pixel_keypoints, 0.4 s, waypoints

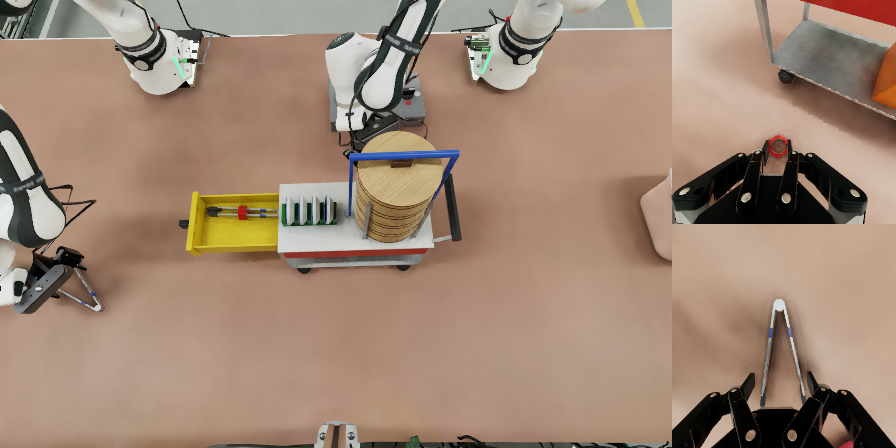R -677 147 943, 1 35 94, -59 76 -27, 85. L 103 -155 1033, 27 69 67, -85 50 -17, 32. Camera 933, -2 -35 -94

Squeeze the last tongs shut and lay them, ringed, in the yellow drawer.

R200570497254560499220612497 L527363500534420503539415497
